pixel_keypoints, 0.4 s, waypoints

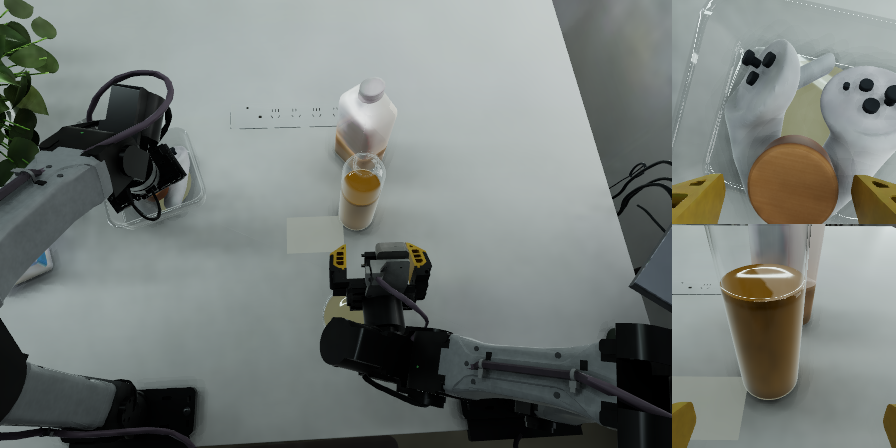R 63 43 644, -4 -81 59, 100 -3 2, 93. L -325 -74 695, -33 0 94, 79 -54 28, 64. Camera 719, 3 -34 -94

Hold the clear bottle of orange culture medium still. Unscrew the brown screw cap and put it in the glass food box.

R548648500503543500576539500 L288425407322410422270455416
